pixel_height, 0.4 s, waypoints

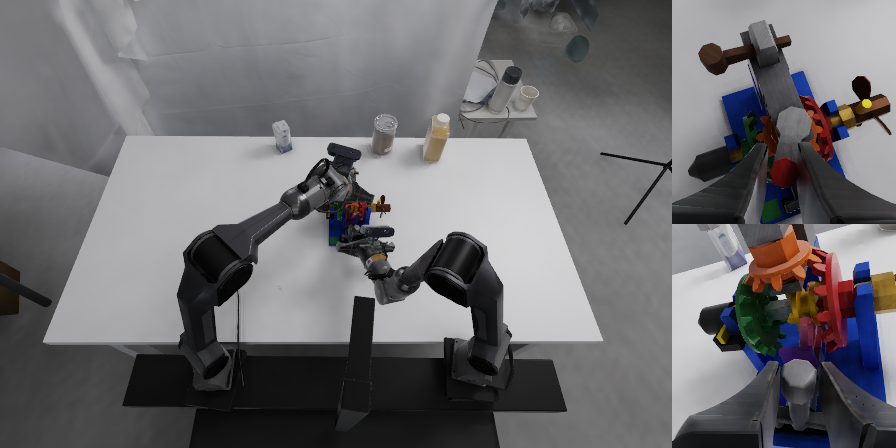R 71 856 507, -30 34 89, 93 33 18, 23. L 39 747 558, 21 82 53, 93 -1 -36, 15. Camera 927, 1 85 52, 100 -2 0

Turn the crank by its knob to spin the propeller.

R357230071500501500499 L344189180501499500498
